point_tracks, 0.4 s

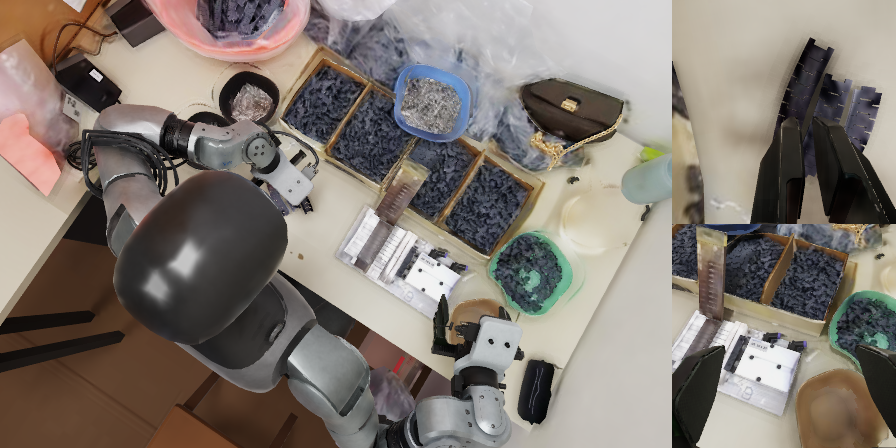R 202 124 652, 15 -70 69, 97 22 2, 82. L -84 -67 840, 31 37 88, -69 72 -6, 8. Camera 848, 0 -14 -99
0: (478.9, 385.8, 0.569)
1: (439.2, 300.4, 0.651)
2: (506.0, 315.5, 0.653)
10: (263.4, 157.0, 0.734)
11: (286.7, 193.9, 0.839)
12: (297.1, 183.2, 0.841)

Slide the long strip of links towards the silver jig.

0: (478.9, 385.8, 0.569)
1: (439.3, 300.4, 0.651)
2: (506.1, 315.5, 0.653)
10: (270.1, 155.7, 0.747)
11: (292.5, 191.4, 0.852)
12: (300.0, 182.7, 0.855)
